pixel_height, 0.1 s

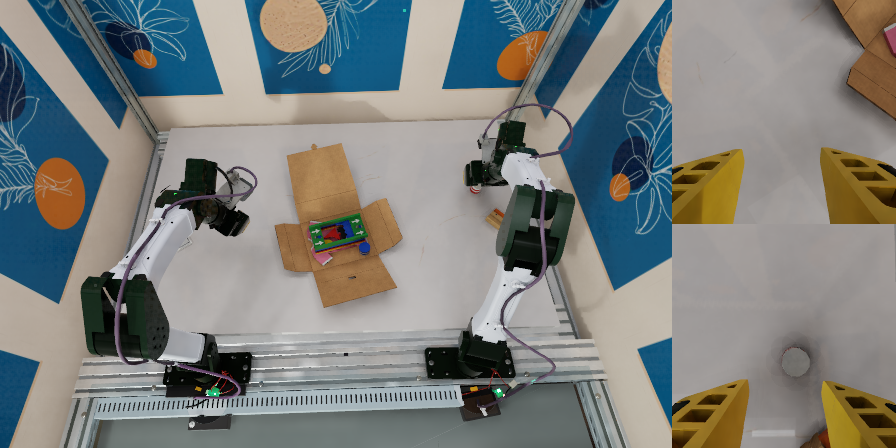R 385 878 656, 0 88 47, 100 -1 2, 49. L -277 821 504, 11 89 45, 82 17 -55, 52. Camera 956, -2 86 50, 100 2 0

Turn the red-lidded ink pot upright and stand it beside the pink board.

R481177069505498500501 L231216135500500500500
